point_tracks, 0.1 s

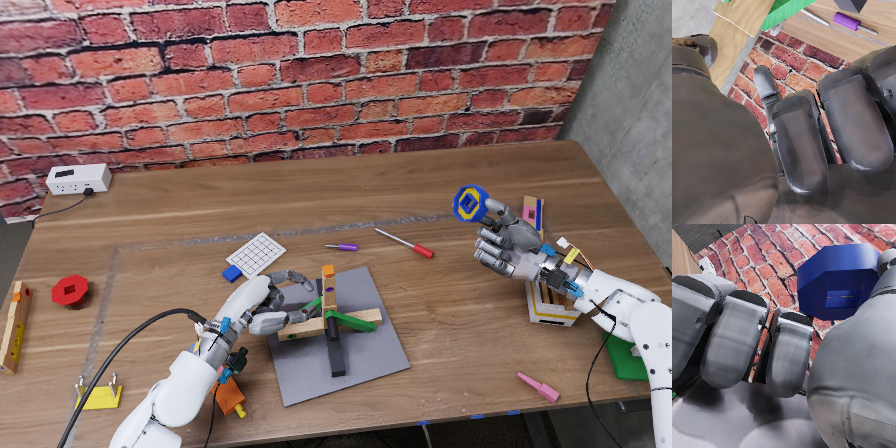R 234 -23 793, -80 -40 -44, 50 -6 -86, 59, tips -65 -132 232, -63 -204 233, -26 -147 132, -5 -150 127, 11 -158 120. L -48 138 853, 85 21 48, -17 -75 64, 32, tips -74 147 217, -72 188 217, -34 149 119, -14 153 120, 4 157 115. Camera 873, 0 -65 -76
0: (517.9, 237.9, 0.846)
1: (456.7, 212.2, 0.827)
2: (491.8, 208.4, 0.759)
3: (-0.065, -0.132, 0.232)
4: (-0.063, -0.204, 0.233)
5: (-0.026, -0.147, 0.132)
6: (-0.005, -0.150, 0.127)
7: (0.011, -0.158, 0.120)
10: (248.1, 290.3, 0.796)
11: (308.0, 287.7, 0.870)
12: (311.9, 311.8, 0.837)
13: (-0.074, 0.147, 0.217)
14: (-0.072, 0.188, 0.217)
15: (-0.034, 0.149, 0.119)
16: (-0.014, 0.153, 0.120)
17: (0.004, 0.157, 0.115)

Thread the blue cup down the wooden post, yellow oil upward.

0: (502.5, 257.8, 0.843)
1: (457.6, 225.4, 0.794)
2: (475.7, 225.2, 0.765)
10: (248.2, 290.4, 0.796)
11: (308.0, 287.3, 0.871)
12: (312.1, 312.6, 0.836)
15: (-0.034, 0.149, 0.120)
